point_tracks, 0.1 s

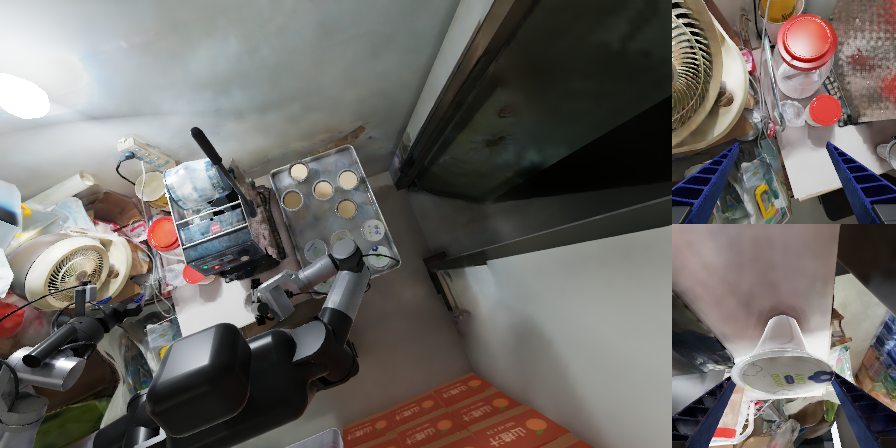R -319 306 1103, -41 25 88, 19 96 -19, 103. L -656 228 880, -6 -35 93, 100 -8 3, 103. Camera 1217, 0 -20 -98
0: (260.0, 301.7, 0.998)
1: (252.6, 286.3, 1.115)
2: (256.7, 318.2, 1.091)
10: (98.3, 323.3, 0.768)
11: (146.3, 295.3, 0.882)
12: (106.0, 298.8, 0.877)

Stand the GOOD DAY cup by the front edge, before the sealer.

0: (261.1, 301.2, 1.000)
1: (253.3, 286.7, 1.116)
2: (257.5, 317.1, 1.093)
